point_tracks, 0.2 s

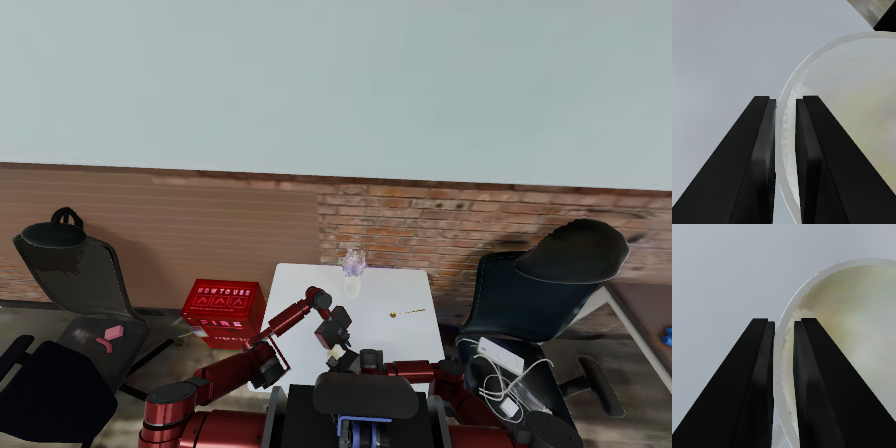R -18 549 1054, -43 18 88, 68 -58 45, 8. L 40 499 1102, 47 84 26, -58 52 -62, 8. Camera 1213, 1 -69 -72
0: (345.6, 373.5, 0.949)
1: (328.9, 367.0, 1.048)
2: (333.9, 361.1, 1.061)
10: (332.0, 324.0, 1.070)
11: (343.9, 348.5, 1.093)
12: (347.7, 343.0, 1.111)

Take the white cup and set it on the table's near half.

0: (344.6, 373.7, 0.948)
1: (328.7, 366.3, 1.050)
2: (333.0, 361.5, 1.060)
10: (332.5, 324.1, 1.070)
11: (344.1, 348.6, 1.094)
12: (347.5, 344.1, 1.108)
